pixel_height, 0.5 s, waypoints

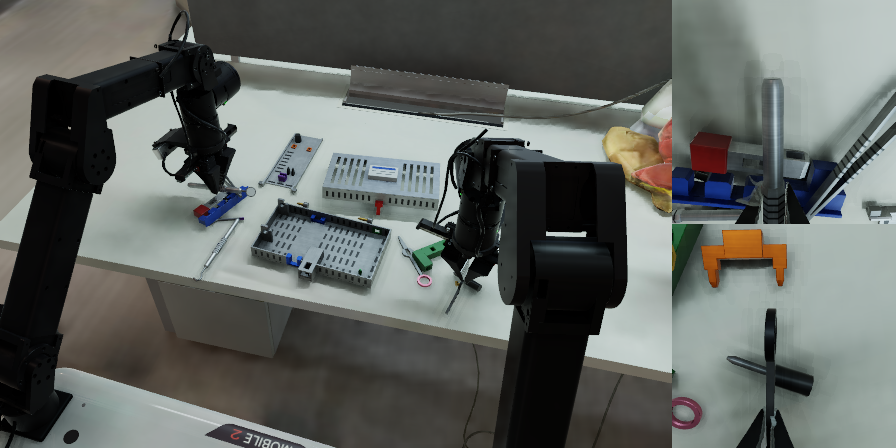R 203 654 552, 6 100 8, 84 0 -54, 4. L -217 651 762, 3 100 -6, 41 4 91, 12. Camera 690, 0 70 71, 100 0 0

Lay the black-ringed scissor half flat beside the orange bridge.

R519268051538499563496 L162181044506424522488
